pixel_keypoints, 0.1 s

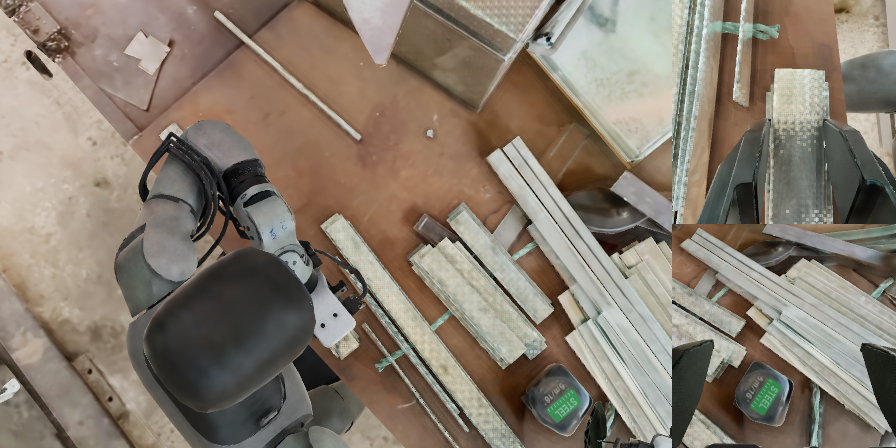R 336 224 844, 24 -65 72, 94 33 -1, 82. L -4 144 1041, 38 63 68, -79 61 -11, 30. Camera 1090, 0 -17 -99

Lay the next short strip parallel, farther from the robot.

R803901500753774500842822500 L461581500486668501508643500
